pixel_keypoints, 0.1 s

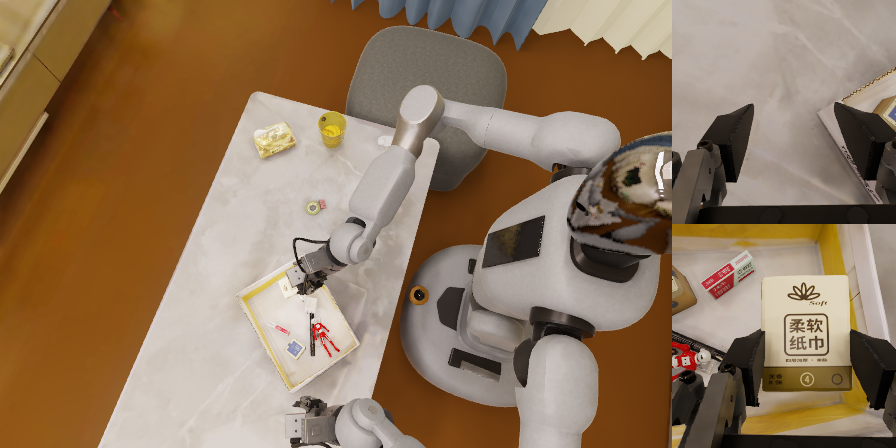R -118 170 1222, -52 42 75, -41 -89 21, 52. L -97 468 1041, -51 30 81, -5 -95 32, 58. Camera 1360, 1 -31 -95

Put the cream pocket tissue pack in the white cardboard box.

R474580518456608521453593513 L483795500460762501460820499
